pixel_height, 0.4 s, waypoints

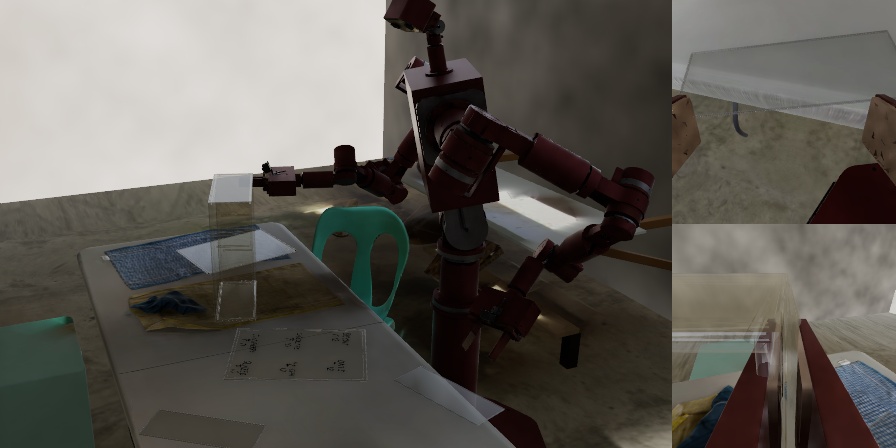R -253 648 2106, -100 1 -8, -8 0 100, 3. L 320 872 1582, -57 62 -54, -63 9 77, 73. Base. Head 22 60. Camera 951, 0 34 94, 100 0 0

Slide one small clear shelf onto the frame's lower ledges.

R244182303500500500497 L484354071476515493495 B500500500 E499499
